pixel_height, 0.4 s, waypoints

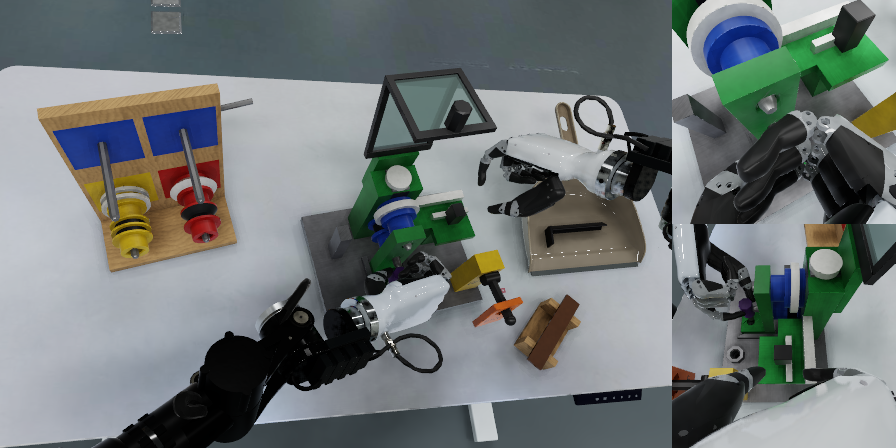R 323 582 323, -62 77 -17, -26 0 97, 33, tips -34 97 197, -38 155 216, -44 110 161, -64 116 153, -85 122 146. L 221 679 229, 11 79 60, 98 1 -19, 21, tips 40 109 193, 43 167 205, 46 120 151, 68 124 144, 89 128 137. Camera 762, 16 90 40, 98 -18 0

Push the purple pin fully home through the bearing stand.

R487195180500500500505t500500500i500499500 L399280070498499500482t500500500l500500500
